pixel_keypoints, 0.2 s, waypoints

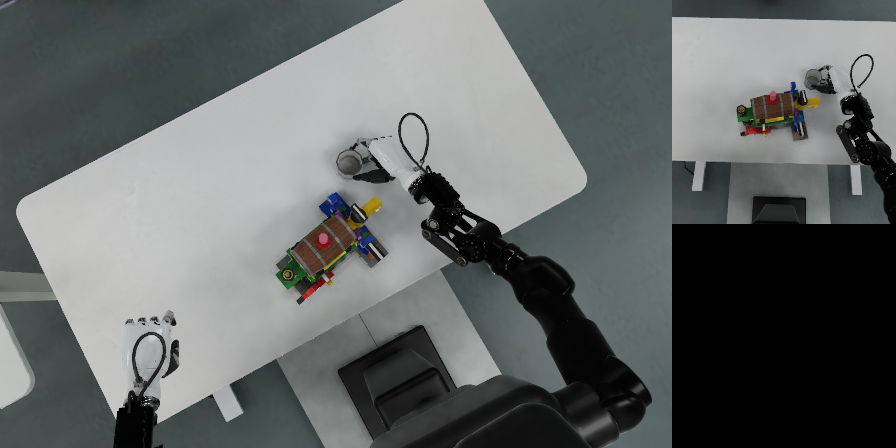R 40 -136 1370, -94 13 32, -12 -99 4, 56, tips -68 122 184, -64 189 194, -65 125 143, -84 131 131, -103 137 120. L -294 200 1124, 31 -11 94, -14 -99 -7, 26, tips 38 114 195, 42 173 210, 45 124 155, 66 127 146, 87 134 139. Camera 1395, 0 -11 -99

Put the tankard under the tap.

R574392491522416492520395490i500500500 L301692500339641500343683500t500500500i500499500
